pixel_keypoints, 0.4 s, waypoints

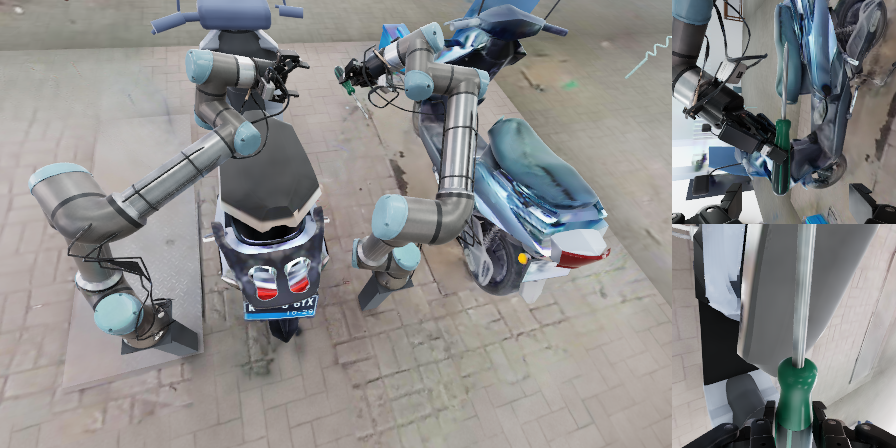R 32 -477 996, -76 7 65, -65 -6 -75, 32. L -100 -437 900, 77 -19 61, -41 59 70, 87. Camera 1728, 13 -49 -86

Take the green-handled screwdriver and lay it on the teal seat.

R579252582555275579551271608 L432279500462312503474259496
